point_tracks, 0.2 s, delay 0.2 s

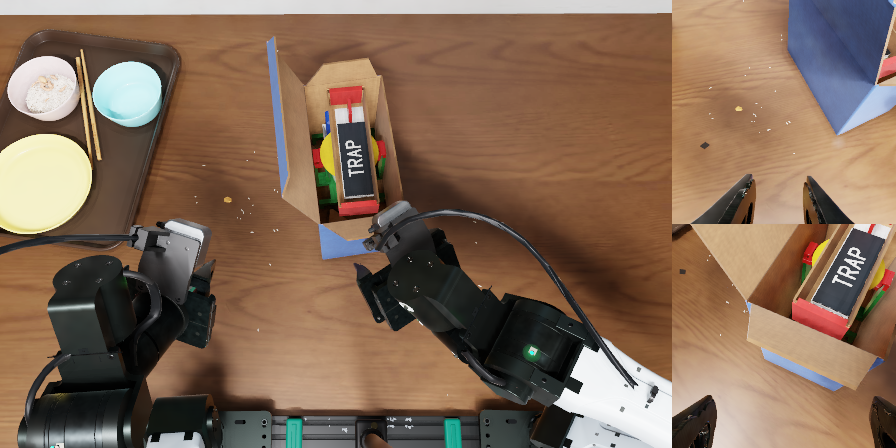R 61 39 705, -41 -36 84, 84 -52 18, 70. L -156 49 656, 25 -46 85, 95 31 -11, 22. Camera 908, -1 -33 -94
0: (439.0, 302.3, 0.605)
1: (354.8, 275.3, 0.697)
2: (414.4, 236.8, 0.713)
10: (145.2, 330.8, 0.554)
11: (217.6, 271.8, 0.654)
12: (184.3, 260.4, 0.659)

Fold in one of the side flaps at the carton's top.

0: (438.7, 312.3, 0.615)
1: (375.8, 271.0, 0.713)
2: (392.3, 259.4, 0.717)
10: (145.3, 330.9, 0.554)
11: (217.9, 271.8, 0.654)
12: (184.1, 260.3, 0.659)
